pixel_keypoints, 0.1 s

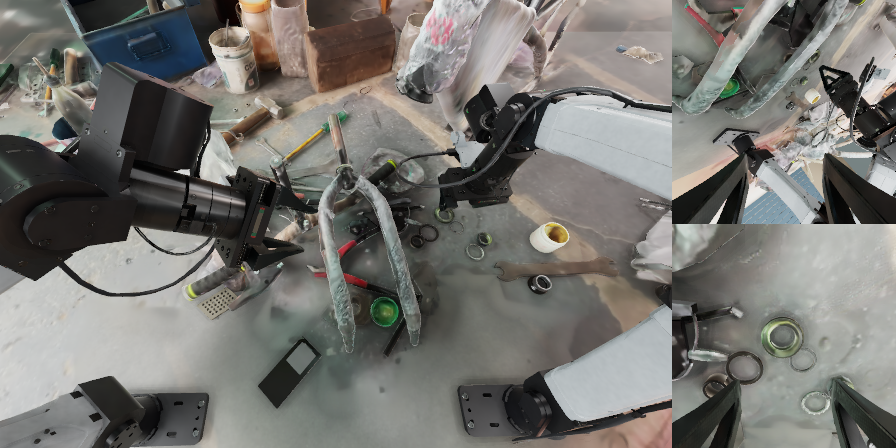R 253 -42 564, 0 39 92, 100 -9 4, 66. L -47 6 357, 74 18 65, 35 -92 -15, 53. Camera 551, 1 -48 -88

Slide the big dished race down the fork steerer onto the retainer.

R650418515598469511640463515 L373479526474467528455546526
